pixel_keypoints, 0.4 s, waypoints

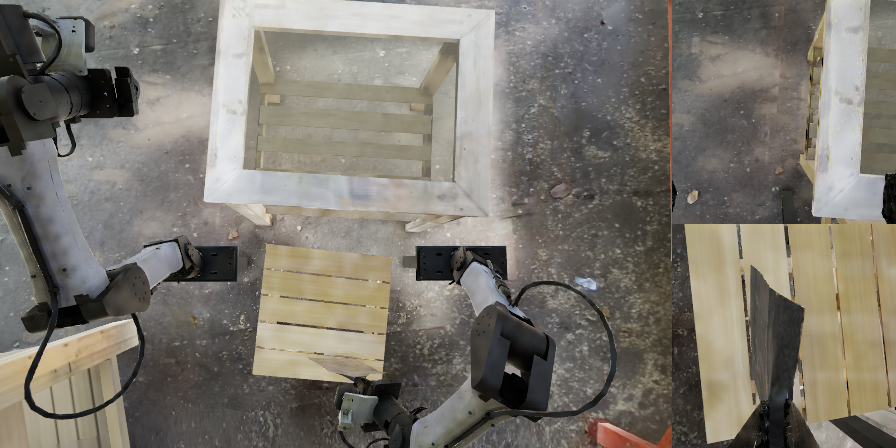R 51 340 871, -46 -21 86, 23 -97 -11, 8. L -362 -213 636, -3 -40 91, 100 -1 3, 94. Camera 941, 3 -9 -100

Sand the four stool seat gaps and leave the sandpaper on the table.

R556788502523741502525729503 L226311500
